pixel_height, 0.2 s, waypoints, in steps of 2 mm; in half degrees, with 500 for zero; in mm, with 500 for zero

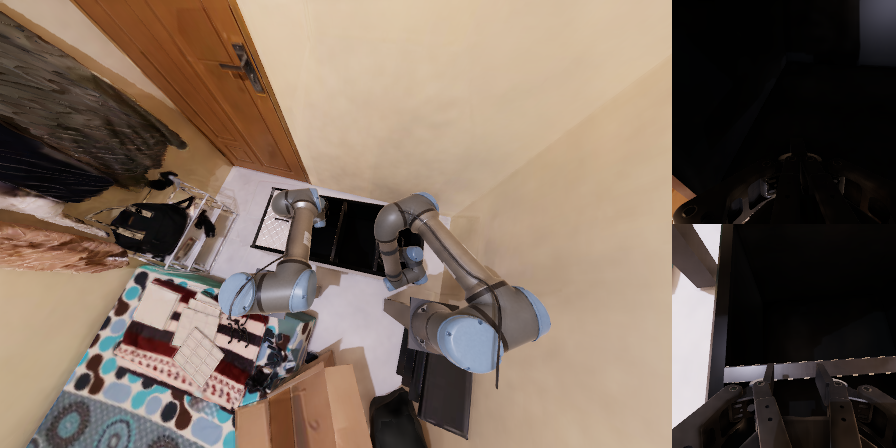R 162 1235 203, -49 86 11, 28 4 96, 45. L -333 1340 617, -40 86 31, -24 23 -94, 1. Camera 1598, -9 94 33, 100 10 0

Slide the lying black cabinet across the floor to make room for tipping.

R379256181500500500499 L309207130500499500499
